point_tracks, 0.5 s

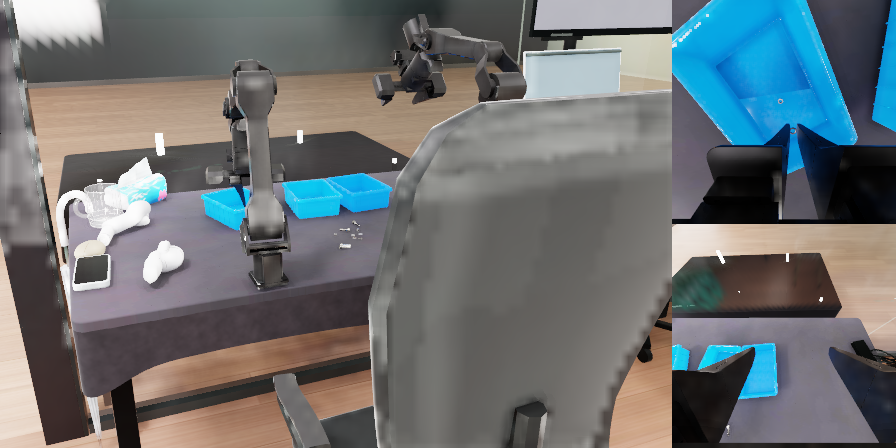R 164 -317 1552, -28 37 89, 93 -11 34, 85. L -218 -53 1471, -1 92 39, 98 -6 17, 6. Camera 521, 0 -94 -35
0: (417.8, 74.0, 1.445)
1: (380.8, 102.4, 1.534)
2: (417.4, 100.7, 1.569)
10: (244.8, 155.2, 1.424)
11: (252.4, 202.1, 1.473)
12: (241.6, 202.7, 1.469)

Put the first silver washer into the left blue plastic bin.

0: (417.8, 74.2, 1.445)
1: (380.8, 102.4, 1.534)
2: (417.4, 100.8, 1.569)
10: (243.3, 164.3, 1.447)
11: (250.1, 211.1, 1.490)
12: (240.7, 211.6, 1.486)
